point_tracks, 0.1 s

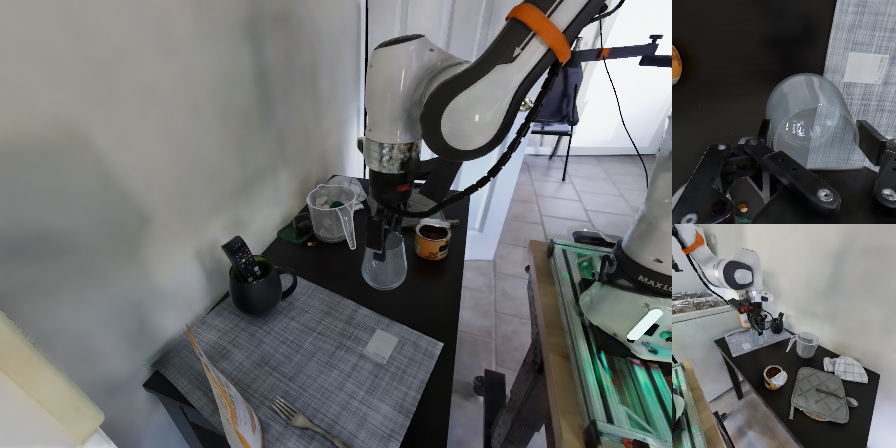R 98 44 620, 4 84 54, -47 50 -73, 74. Camera 530, -4 -83 -55
0: (390.5, 190.8, 0.555)
1: (395.8, 234.3, 0.654)
2: (378.3, 261.2, 0.586)

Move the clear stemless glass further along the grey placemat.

0: (389.4, 190.7, 0.555)
1: (391.3, 239.4, 0.640)
2: (381.2, 254.9, 0.600)
